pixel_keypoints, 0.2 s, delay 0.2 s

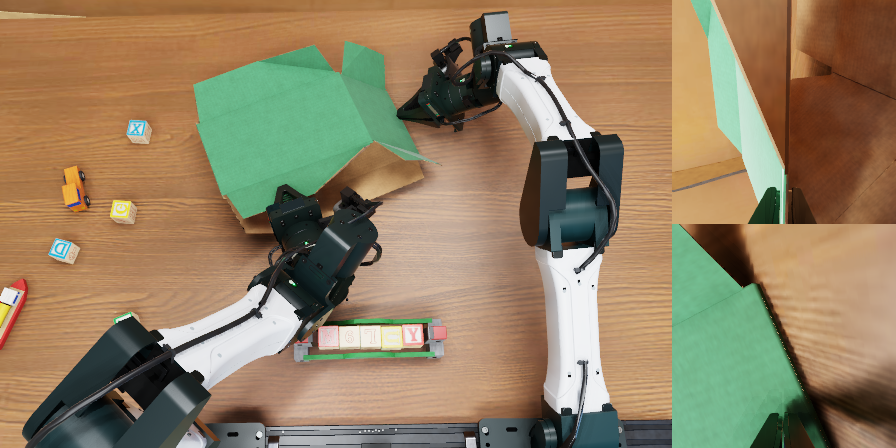R 118 -191 973, -75 14 64, 63 45 64, 0. L -73 -44 811, -32 -69 64, 14 64 76, 3. Camera 882, -1 -33 -94

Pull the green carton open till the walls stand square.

R629306502564332502570342502 L478543497454458494452445498
